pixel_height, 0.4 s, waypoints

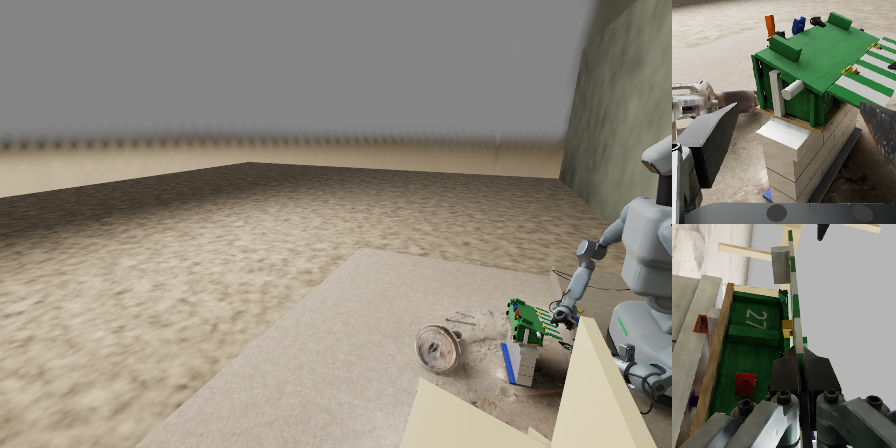R 1072 945 1477, -74 -14 -66, 25 -96 -9, 4. L 982 878 1240, -29 16 94, 96 6 29, 78. Camera 1219, 0 28 96, 100 0 0

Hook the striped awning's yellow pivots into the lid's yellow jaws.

R551325267503500508496 L567341341500500500501
